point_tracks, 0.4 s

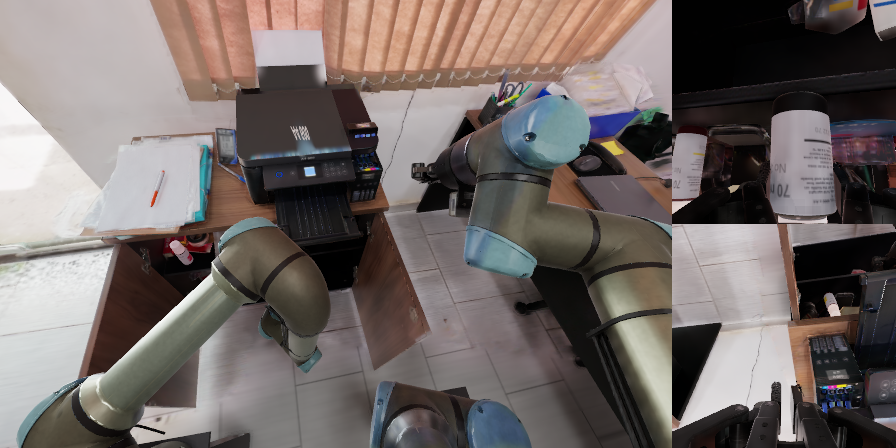R 200 -100 595, -8 -2 100, -100 -2 -8, 10. L -158 83 1043, -3 -52 86, -100 -4 -6, 48. Camera 988, 7 -56 -83
0: (456.9, 167.2, 0.476)
1: (435.0, 178.0, 0.596)
2: (421.5, 177.6, 0.594)
10: (290.9, 266.3, 0.940)
11: (285.3, 245.5, 1.041)
12: (303.4, 246.1, 1.045)

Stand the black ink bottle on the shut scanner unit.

0: (456.8, 167.3, 0.476)
1: (434.9, 178.1, 0.597)
2: (421.5, 177.7, 0.594)
10: (289.8, 269.6, 0.911)
11: (289.5, 248.0, 1.012)
12: (297.5, 248.2, 1.014)
